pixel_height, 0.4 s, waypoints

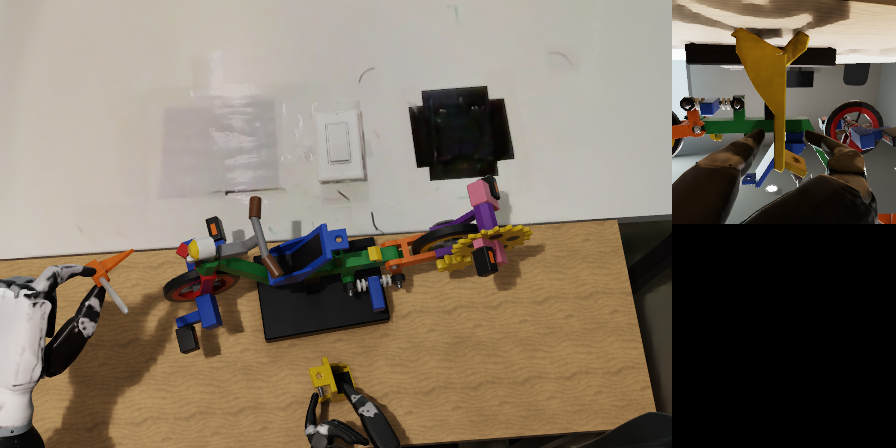R -6 1043 171, -29 19 94, -95 2 -30, 30, tips 15 86 170, 14 133 189, 6 91 124, -8 97 116, -31 110 118. L -243 814 249, 69 23 69, -29 -78 55, 13, tips -11 101 161, -12 141 168, -3 110 116, 11 112 111, 35 114 109. Camera 1118, 0 94 35, 100 0 0

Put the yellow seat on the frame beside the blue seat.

R329388079503500500470t499506497i500488497 L097279304500500500487t500500500i500500500
